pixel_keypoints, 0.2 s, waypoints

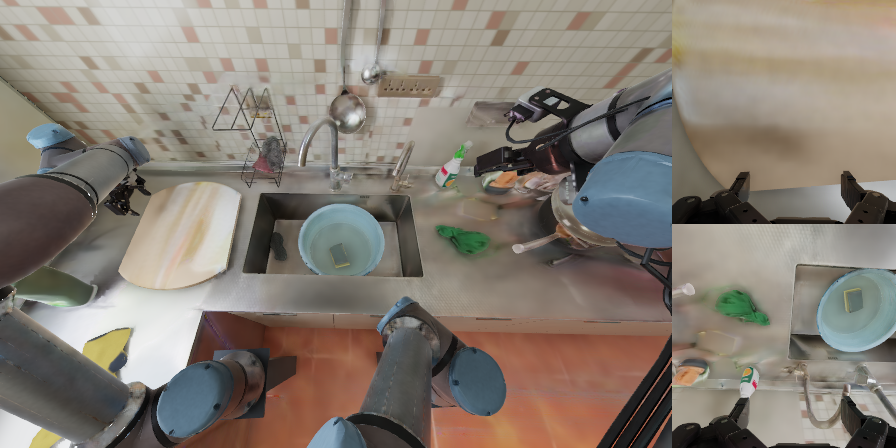R 335 -111 466, -4 3 100, -100 2 -4, 88. L -718 -70 829, 1 49 87, -5 87 -49, 87. Camera 966, 0 -49 -87

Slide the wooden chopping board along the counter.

L266451513289500509302461514
